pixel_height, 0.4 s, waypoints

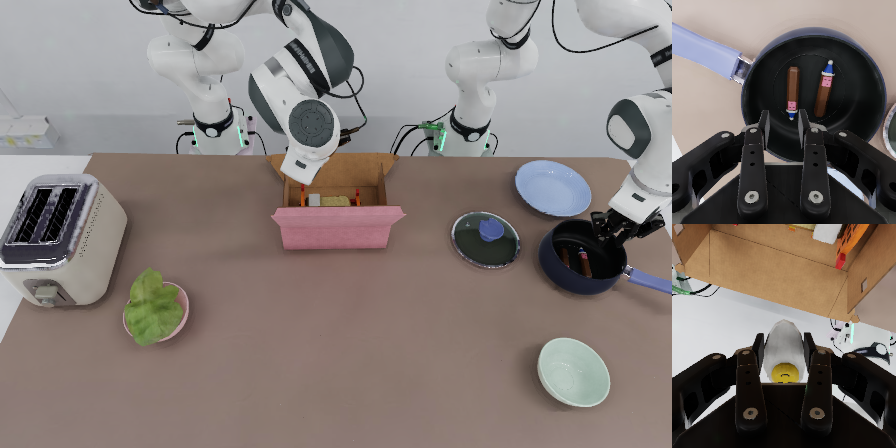R -26 694 710, 1 77 64, -96 20 -22, 40. L 621 777 515, 12 99 -2, -99 12 12, 32. Camera 900, 1 81 58, 100 -2 0

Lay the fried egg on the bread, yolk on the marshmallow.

R320160189480458492460 L611241123500500500499
